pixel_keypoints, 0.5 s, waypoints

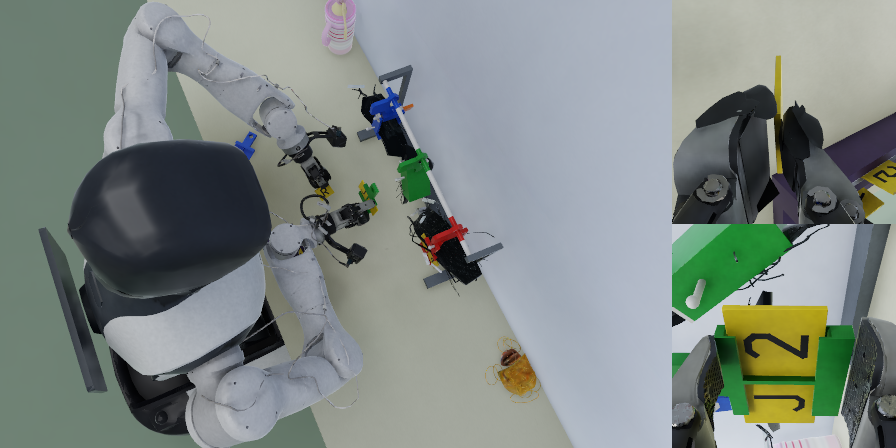R 87 -43 1233, 89 -36 30, -19 31 93, 60. L -35 -112 1307, 45 61 66, 35 56 -75, 2. Camera 1330, 1 -25 -97

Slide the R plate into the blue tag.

R498488508541461522537468492 L466394501489439505485440498
